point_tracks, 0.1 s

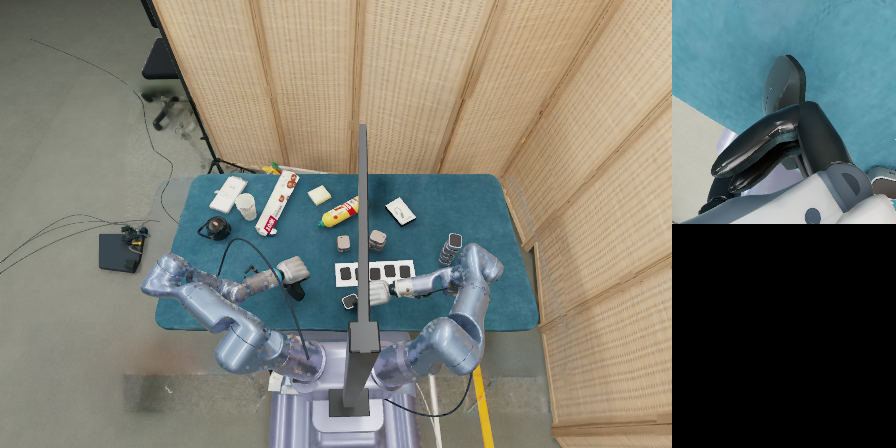R 105 253 1249, -6 39 92, -92 33 -20, 70, tips -26 87 121, -39 145 132, -35 80 77, -48 80 63, -63 77 56. L -150 214 1257, -6 73 68, 84 -33 43, 23, tips 11 100 104, 33 122 130, 34 76 83, 44 79 65, 61 78 58. Camera 1266, -1 -53 -85
0: (370.6, 287.7, 1.138)
1: (376.9, 290.5, 1.258)
2: (354.0, 299.9, 1.240)
3: (-0.026, 0.087, 0.121)
4: (-0.039, 0.145, 0.132)
5: (-0.035, 0.080, 0.077)
6: (-0.048, 0.080, 0.063)
7: (-0.063, 0.077, 0.056)
10: (293.2, 262.0, 1.175)
11: (299.2, 281.5, 1.267)
12: (288.5, 286.4, 1.248)
13: (0.011, 0.100, 0.104)
14: (0.033, 0.122, 0.130)
15: (0.034, 0.076, 0.083)
16: (0.044, 0.079, 0.065)
17: (0.061, 0.078, 0.058)

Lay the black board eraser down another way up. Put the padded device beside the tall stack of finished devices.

0: (371.1, 288.7, 1.138)
1: (377.9, 290.5, 1.258)
2: (353.5, 300.9, 1.239)
3: (-0.026, 0.088, 0.120)
10: (300.3, 262.0, 1.181)
11: (301.7, 284.1, 1.263)
12: (295.0, 287.2, 1.248)
